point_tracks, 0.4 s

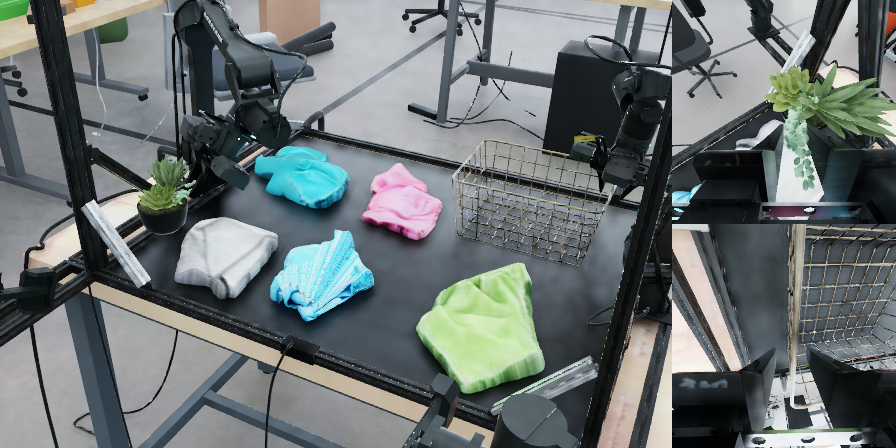R 522 -64 1358, -3 70 71, -86 -38 34, 34. L -250 -61 1260, -60 78 14, -44 -48 76, 24. Camera 747, 0 -86 -51
0: (633.6, 140.0, 1.273)
1: (627.5, 195.2, 1.349)
2: (599.0, 184.8, 1.367)
10: (233.4, 134.0, 1.242)
11: (189.6, 183.5, 1.276)
12: (197.0, 194.6, 1.243)

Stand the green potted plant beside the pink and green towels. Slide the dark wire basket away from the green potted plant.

0: (637.9, 128.5, 1.255)
1: (631.6, 185.2, 1.331)
2: (602.3, 174.5, 1.350)
10: (249.1, 130.3, 1.250)
11: (209.4, 185.8, 1.265)
12: (214.7, 190.5, 1.251)
